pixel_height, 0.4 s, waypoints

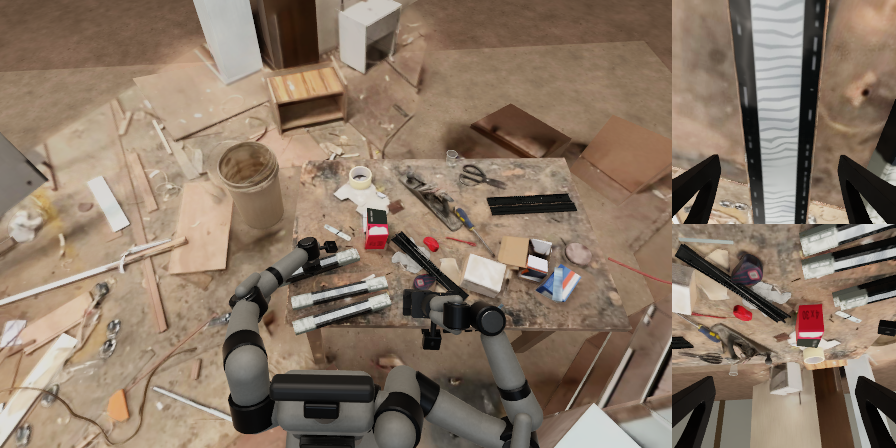R 217 972 388, -1 84 54, -100 -3 3, 89. L -129 1286 653, 1 100 1, 32 0 -95, 75. Camera 1350, -2 84 55, 100 2 0

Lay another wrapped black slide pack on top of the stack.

L319269092499502500501
